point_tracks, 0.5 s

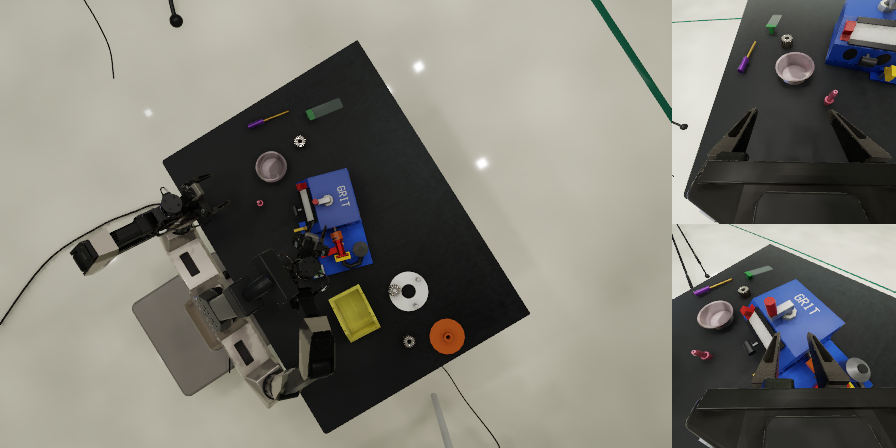R -58 9 1285, 28 -83 48, 95 32 -1, 39. L -393 -118 1337, 72 -48 50, 55 84 0, 101. Camera 1459, 0 -6 -100
0: (305.8, 259.5, 1.228)
1: (309.1, 223.8, 1.285)
2: (326.5, 229.6, 1.285)
10: (185.1, 204.9, 1.277)
11: (227.9, 203.7, 1.337)
12: (208.0, 173.4, 1.336)

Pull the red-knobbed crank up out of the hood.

0: (303.3, 249.5, 1.233)
1: (305.5, 214.3, 1.290)
2: (322.9, 219.4, 1.289)
